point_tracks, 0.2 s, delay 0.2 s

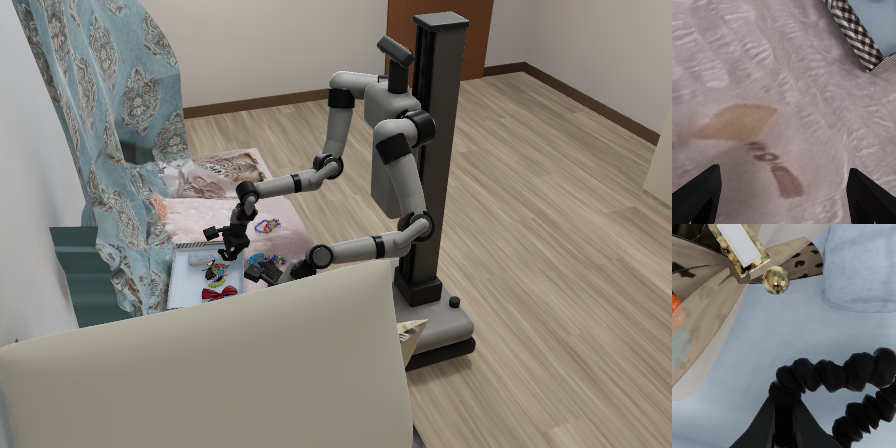R -352 110 1987, -27 87 42, -44 -50 75, 8. L -210 236 1640, -60 50 62, 36 -52 77, 62. Base. Camera 1242, 0 -83 -56
0: (238.4, 225.8, 1.937)
1: (232.6, 259.0, 1.977)
2: (230.0, 254.6, 1.998)
10: (284.0, 290.3, 1.566)
11: (266.9, 299.9, 1.671)
12: (253.4, 318.5, 1.608)
base: (0.000, 0.000, 0.000)

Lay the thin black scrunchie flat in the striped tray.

0: (238.8, 228.4, 1.943)
1: (233.8, 262.9, 1.976)
2: (229.7, 255.4, 2.011)
10: (284.0, 290.3, 1.565)
11: (267.0, 299.7, 1.672)
12: (253.2, 318.7, 1.608)
